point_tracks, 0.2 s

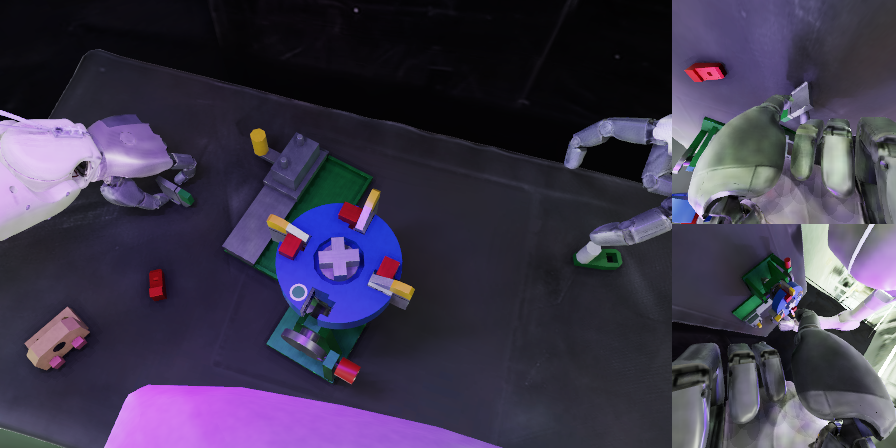R 243 -21 527, -62 47 63, 0 80 -60, 74, tips -55 -51 202, -54 -137 203, -21 -75 99, -2 -79 92, 15 -87 82. L -246 -53 846, 6 35 94, 55 -79 26, 23, tips -45 81 196, -43 112 197, -20 75 102, 0 77 96, 19 83 84. Camera 796, 0 -40 -92
0: (734.7, 127.1, 0.452)
1: (584.7, 164.6, 0.556)
2: (612.5, 243.3, 0.499)
3: (-0.055, -0.051, 0.202)
4: (-0.054, -0.137, 0.203)
5: (-0.021, -0.075, 0.099)
6: (-0.002, -0.079, 0.092)
7: (0.015, -0.087, 0.082)
10: (139.9, 150.6, 0.734)
11: (179.8, 177.1, 0.852)
12: (161.7, 199.4, 0.841)
13: (-0.045, 0.081, 0.196)
14: (-0.043, 0.112, 0.197)
15: (-0.020, 0.075, 0.102)
16: (0.000, 0.077, 0.096)
17: (0.019, 0.083, 0.084)

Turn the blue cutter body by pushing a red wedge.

0: (716.5, 127.3, 0.455)
1: (571.2, 164.6, 0.560)
2: (597.2, 243.6, 0.502)
4: (-0.053, -0.136, 0.203)
10: (136.5, 147.2, 0.725)
11: (177.7, 173.8, 0.843)
12: (158.5, 197.4, 0.831)
13: (-0.044, 0.082, 0.196)
14: (-0.043, 0.111, 0.196)
16: (0.000, 0.077, 0.095)
